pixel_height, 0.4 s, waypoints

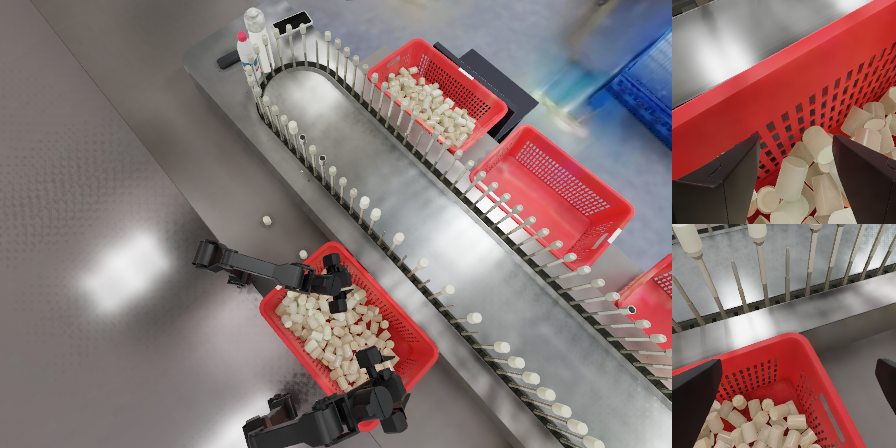R 158 932 -91, 73 63 29, 36 1 -93, 86. L 51 1167 175, 71 70 12, 14 3 -99, 40. Camera 1342, 1 95 31, 100 -1 0

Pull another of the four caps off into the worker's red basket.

R398377410 L348242282507476478500
